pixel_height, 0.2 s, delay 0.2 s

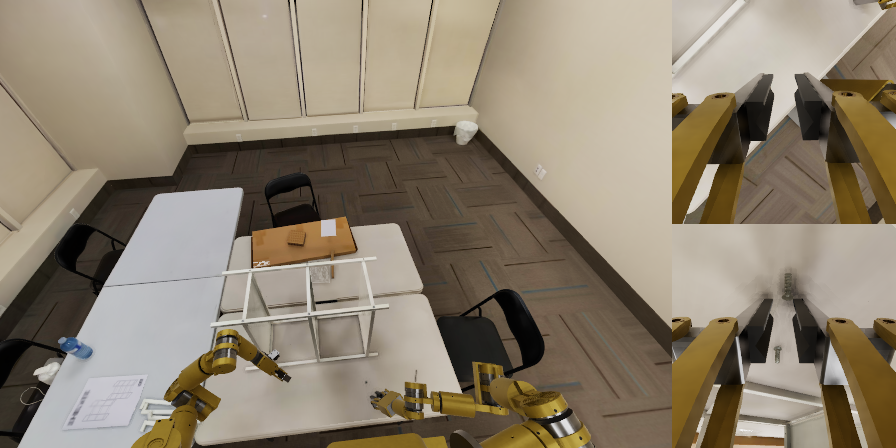R 148 1463 343, -25 90 35, -81 0 -58, 17. L -225 1180 347, 32 95 -1, 76 -26 -59, 17. Camera 1480, -2 71 71, 100 2 0

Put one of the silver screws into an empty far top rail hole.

R376397018499500502501 L284376301500500500499
